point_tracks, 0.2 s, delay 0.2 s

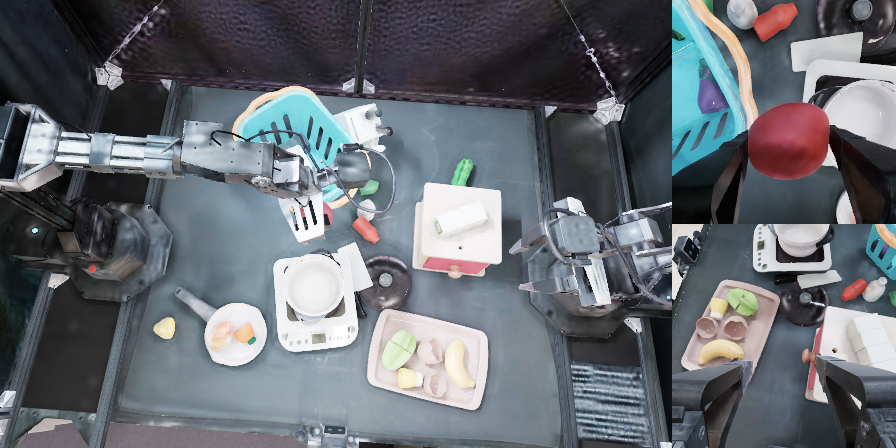R 286 68 704, -66 31 69, -9 -94 34, 48. L -34 -19 782, 29 26 92, 25 91 -34, 53. Camera 923, 2 -34 -94
0: (604.1, 246.2, 0.622)
1: (526.7, 289.7, 0.693)
2: (516.6, 246.7, 0.716)
10: (289.1, 190.0, 0.671)
11: (321.1, 232.7, 0.769)
12: (310.9, 194.2, 0.794)

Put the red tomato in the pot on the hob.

0: (604.3, 246.3, 0.621)
1: (526.9, 289.9, 0.692)
2: (516.7, 246.4, 0.716)
10: (288.4, 233.1, 0.670)
11: (321.3, 258.5, 0.773)
12: (319.6, 240.0, 0.783)
